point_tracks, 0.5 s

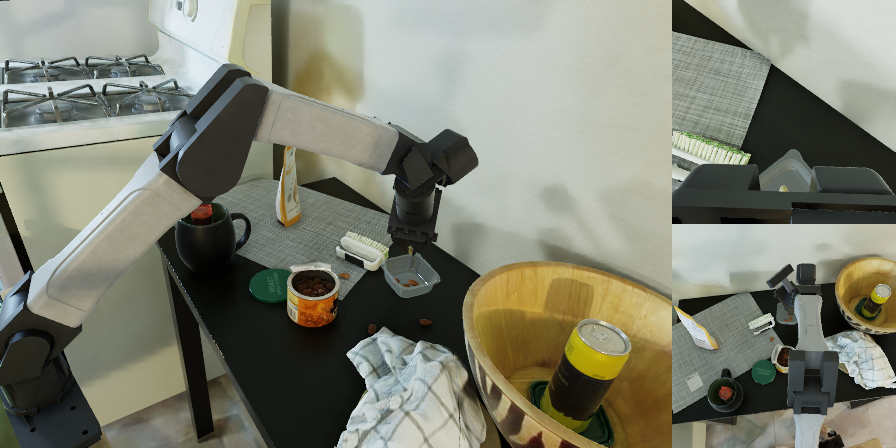R 132 47 758, 17 33 93, 96 17 -24, 8. Camera 503, 6 -85 -52
0: (409.3, 228.8, 0.647)
1: (402.3, 248.8, 0.762)
2: (417.8, 251.8, 0.755)

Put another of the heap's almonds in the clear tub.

0: (414.8, 242.1, 0.649)
1: (410.4, 262.6, 0.761)
2: (421.5, 265.2, 0.756)
